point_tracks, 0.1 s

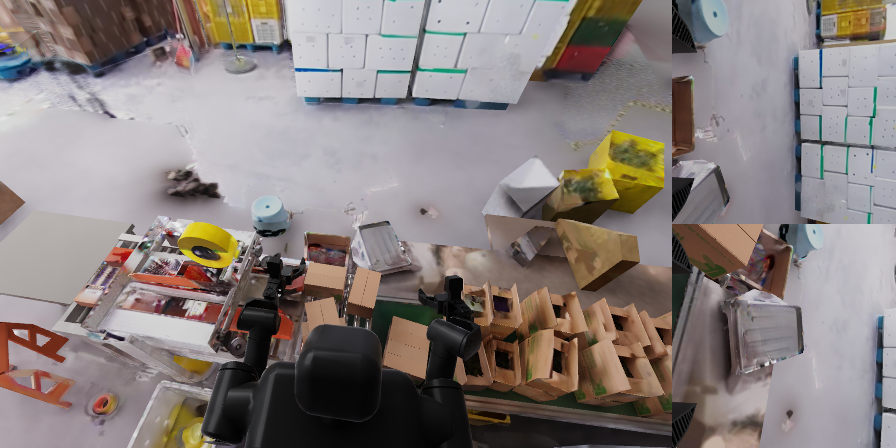R 367 247 1149, -15 -25 96, 99 -11 13, 94. L -179 127 1231, 22 -58 79, 98 16 -15, 94. Camera 1472, 1 -63 -78
0: (446.7, 303.4, 1.034)
1: (416.8, 289.9, 1.141)
2: (444.8, 285.7, 1.156)
10: (282.4, 275.3, 1.137)
11: (306.0, 257.1, 1.223)
12: (279.7, 252.3, 1.240)

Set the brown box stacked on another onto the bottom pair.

0: (445.8, 303.8, 1.033)
1: (420.7, 289.7, 1.143)
2: (438.7, 286.5, 1.152)
10: (282.1, 276.0, 1.134)
11: (301.5, 257.1, 1.222)
12: (284.4, 253.7, 1.234)
